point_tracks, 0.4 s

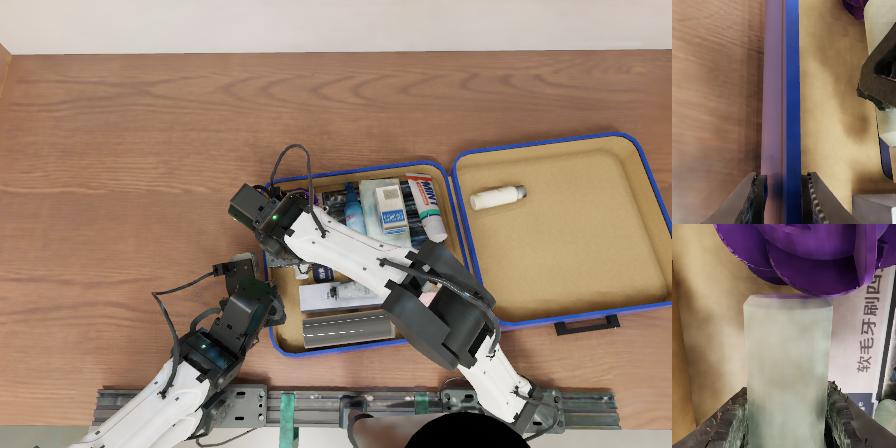R -69 49 898, 1 18 98, 99 -13 2, 32. L -126 118 885, 18 -35 92, 94 -22 -26, 15. Camera 914, -2 -34 -94
0: (293.0, 240.8, 0.779)
1: (285.2, 251.8, 0.897)
2: (312.7, 248.0, 0.898)
10: (244.8, 322.7, 0.775)
11: (276.2, 286.1, 0.881)
12: (259.3, 289.6, 0.890)

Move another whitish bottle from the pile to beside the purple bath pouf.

0: (293.2, 247.8, 0.795)
1: (287.9, 256.4, 0.913)
2: (311.2, 253.3, 0.914)
10: (244.8, 322.7, 0.775)
11: (274.4, 286.6, 0.882)
12: (261.0, 289.4, 0.889)
